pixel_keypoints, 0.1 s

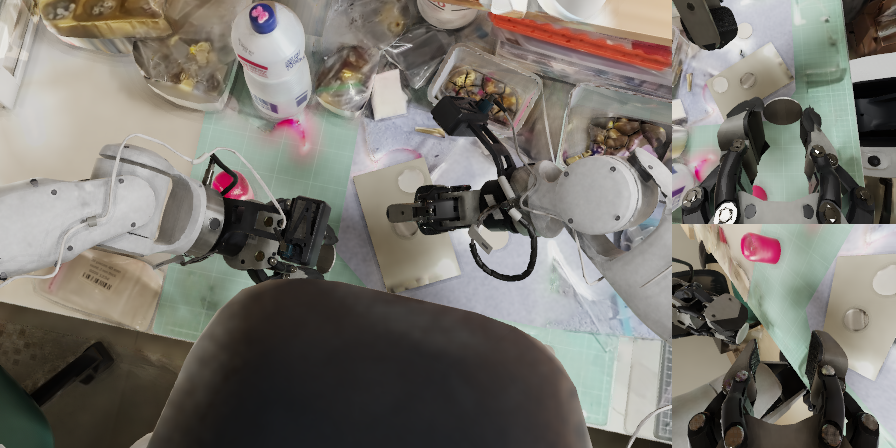R 83 -14 987, -78 5 62, 62 -9 78, 50. L -21 37 979, 78 25 58, -24 97 -10, 33. Camera 1100, 0 -20 -98

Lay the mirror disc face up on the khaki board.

R666505493552505471578502483 L398505498489566482497517480
